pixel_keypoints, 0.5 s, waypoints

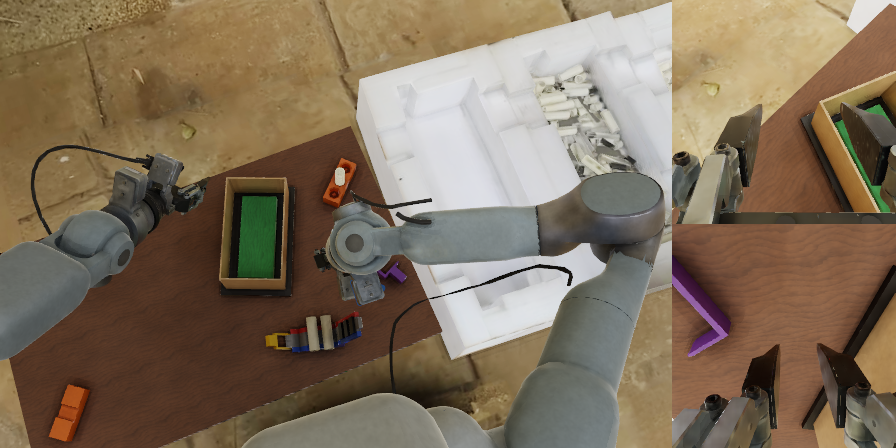R -10 66 1239, -17 13 98, -94 29 -20, 25. L -259 -90 1177, 28 -40 87, 92 38 -13, 52. Camera 1447, 0 -30 -95

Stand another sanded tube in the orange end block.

R471559503486611482466615487 L325463500375437500343417500
